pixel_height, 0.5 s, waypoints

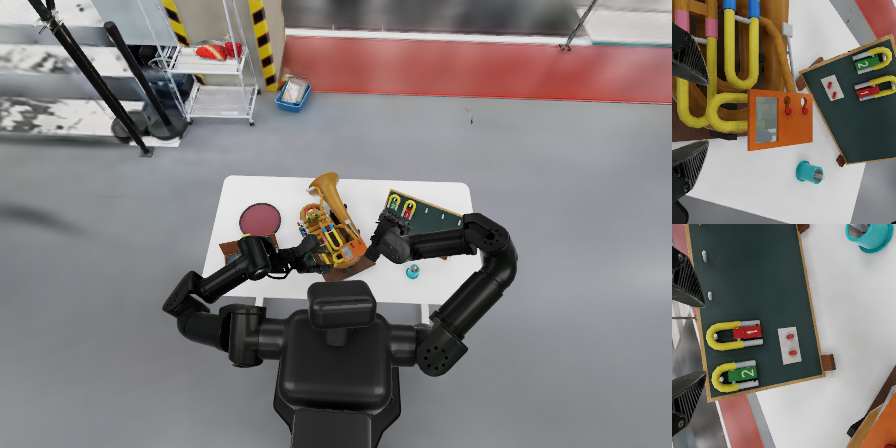R 230 1156 634, 35 73 59, -82 -6 57, 60. L -35 1235 504, 63 71 32, 45 0 -89, 55. Camera 1415, -1 88 47, 100 1 0

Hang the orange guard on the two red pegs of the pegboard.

R389222265472513531508 L329259180500500500501
